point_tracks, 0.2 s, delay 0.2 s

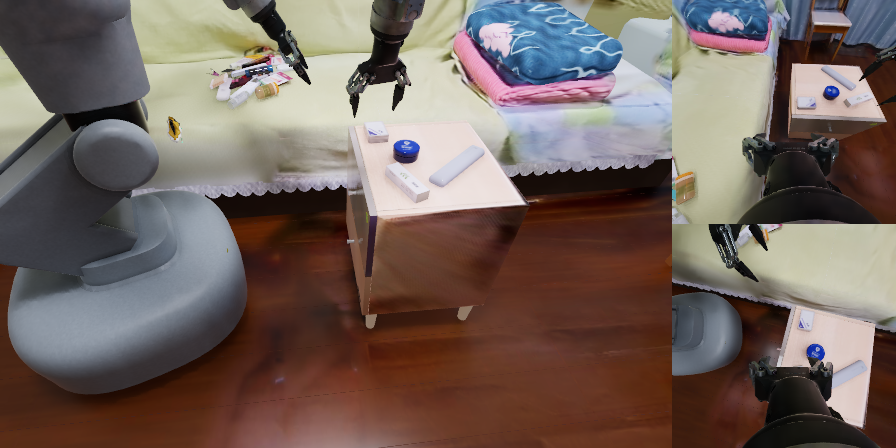R 81 -241 781, -7 55 83, 94 -23 23, 88. L -69 -382 942, 53 57 63, 13 68 -73, 102. Camera 543, -1 -73 -68
0: (383.7, 60.6, 0.682)
1: (350.3, 116.2, 0.769)
2: (396.4, 108.1, 0.794)
10: (280.3, 34.9, 0.867)
11: (311.0, 85.9, 0.897)
12: (307.6, 67.9, 0.986)

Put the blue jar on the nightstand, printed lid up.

done
